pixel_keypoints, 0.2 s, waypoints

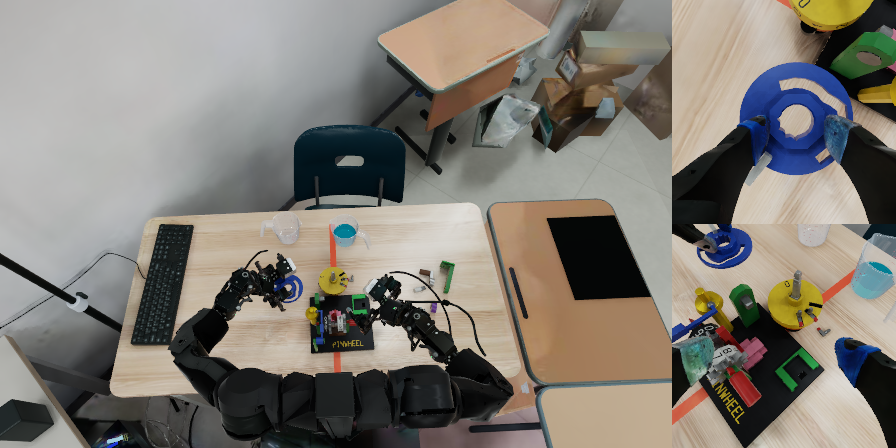R 65 198 1111, -66 -19 73, 63 -68 38, 91. L -145 186 1190, 46 19 87, 52 74 -43, 40. Camera 1242, -2 -50 -87

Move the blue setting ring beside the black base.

R556630500510633499536584501 L421602514450614516441596511
